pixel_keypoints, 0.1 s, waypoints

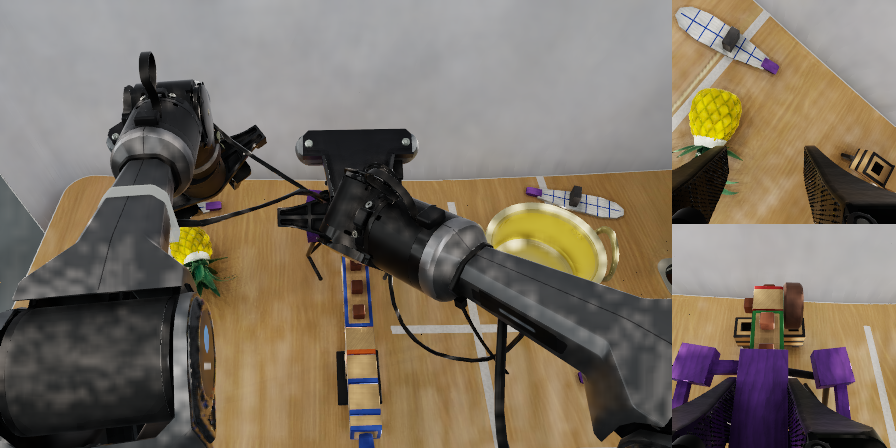R 22 -15 627, -1 -7 100, 100 -2 1, 31. L -156 -40 657, -5 22 97, 78 -60 18, 49. Camera 661, 0 -60 -80

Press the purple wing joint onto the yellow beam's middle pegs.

R524498505502491504534490505 L357404501402427502354478500
